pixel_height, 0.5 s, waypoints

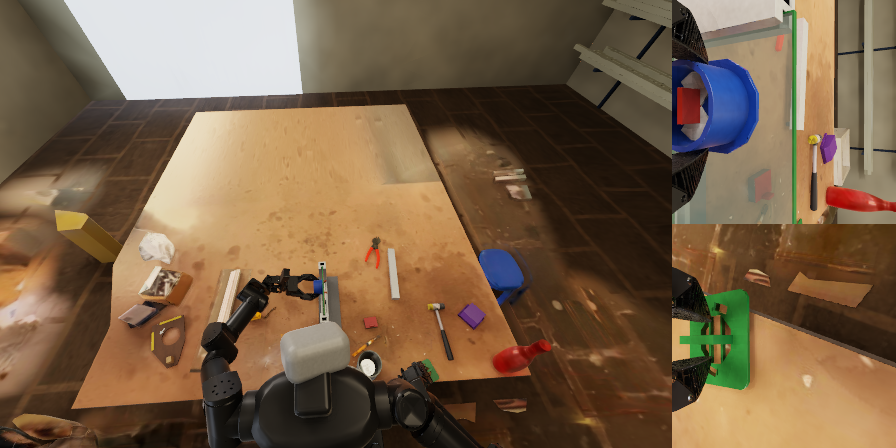R 382 1281 204, 46 87 20, -40 0 92, 30. L -91 1201 562, 94 34 9, 8 2 -100, 70. Camera 1307, 0 78 63, 100 1 0

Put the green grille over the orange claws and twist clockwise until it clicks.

R426372021500500500470 L319288106500500500487
